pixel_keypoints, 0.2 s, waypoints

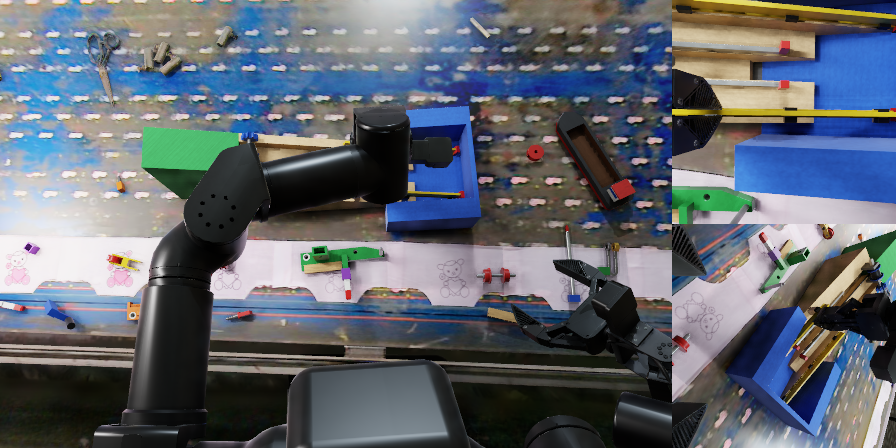R 337 102 879, -49 -37 79, 72 -68 12, 103. L 76 -74 1050, 1 25 97, 4 97 -25, 4. Camera 1102, -7 -24 -97

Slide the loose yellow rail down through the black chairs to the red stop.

R749640499666623500713551500 L540419500536454501535442499
